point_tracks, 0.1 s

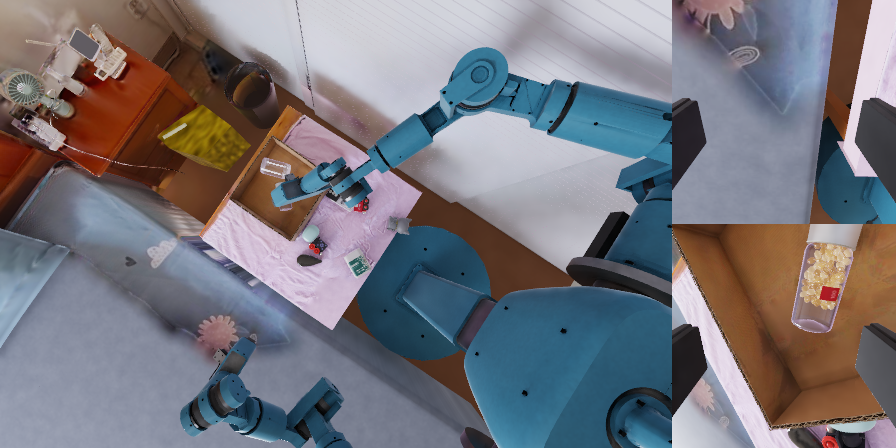R -147 -76 922, -48 16 86, 80 -31 51, 72. L -258 359 847, -2 4 100, 53 -85 4, 72. Camera 1052, 0 -5 -100
0: (302.6, 188.4, 0.818)
1: (273.3, 203.0, 0.898)
2: (300.3, 194.7, 0.945)
10: (228.2, 373.4, 0.727)
11: (251.7, 339.6, 0.849)
12: (233.6, 368.4, 0.845)

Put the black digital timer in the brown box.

0: (315.5, 194.2, 0.812)
1: (287.2, 209.7, 0.897)
2: (311.5, 195.1, 0.938)
10: (227.5, 373.3, 0.725)
11: (251.1, 339.3, 0.847)
12: (233.0, 368.2, 0.843)
